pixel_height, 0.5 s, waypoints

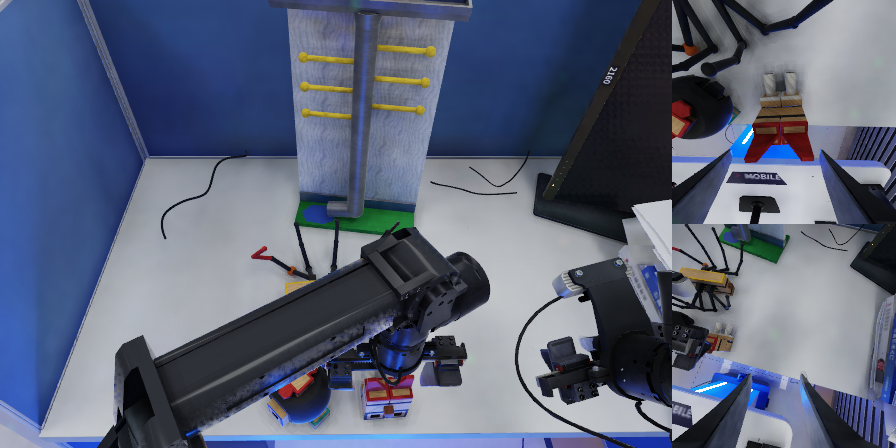R 271 488 229, -16 82 55, 96 1 27, 49. L 75 590 232, -1 100 -1, 100 1 3, 87. Camera 703, 1 76 65, 100 -1 0

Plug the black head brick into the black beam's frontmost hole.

R569351215500500500501 L390384096501493499501
